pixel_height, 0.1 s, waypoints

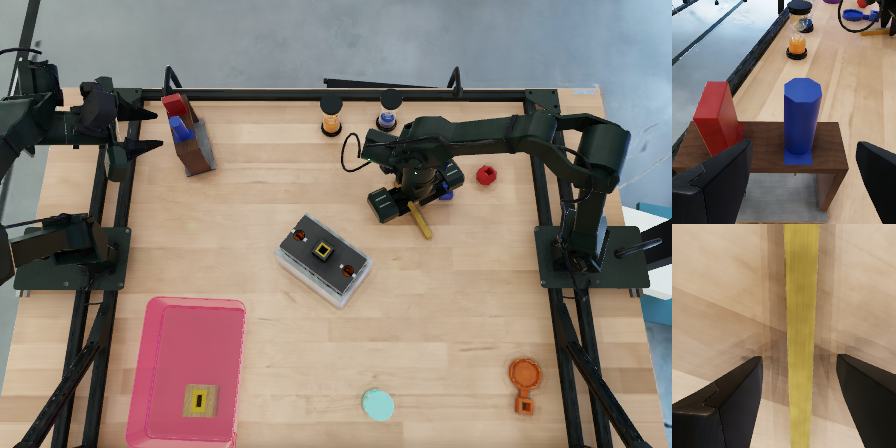R 154 923 336, 5 99 -11, 89 1 45, 38. L -343 782 437, 83 49 26, 29 1 -96, 55. Camera 932, -1 95 31, 100 1 0

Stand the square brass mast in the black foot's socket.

R413207007500501500462 L154130149500500500501
